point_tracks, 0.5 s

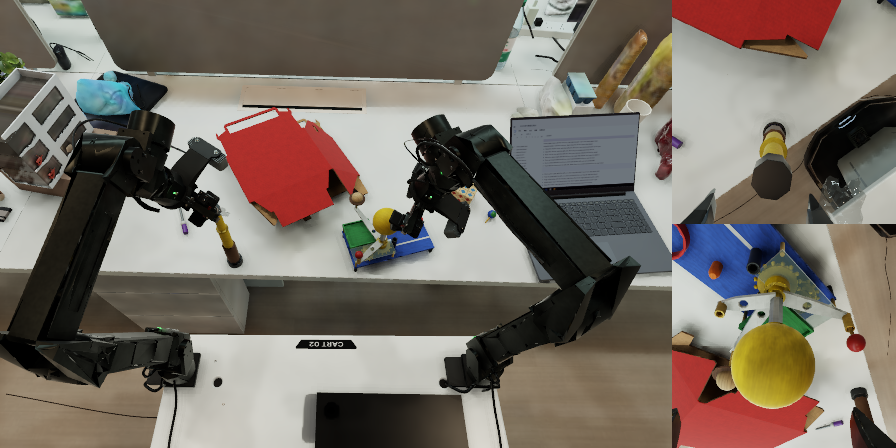R 132 -27 797, -32 36 88, -43 77 -47, 84. L -245 -34 743, 23 21 95, 80 51 -30, 45. Camera 869, 2 -53 -85
0: (433.8, 183.9, 0.692)
1: (410.7, 191.9, 0.822)
2: (392.3, 230.8, 0.773)
10: (163.4, 186.7, 0.629)
11: (217.0, 214.7, 0.733)
12: (192.5, 197.2, 0.753)

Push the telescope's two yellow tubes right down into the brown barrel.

0: (422.1, 192.6, 0.722)
1: (401.8, 199.2, 0.851)
2: (383.4, 237.1, 0.802)
10: (176.1, 191.7, 0.652)
11: (225.8, 217.7, 0.756)
12: (203.2, 201.5, 0.775)
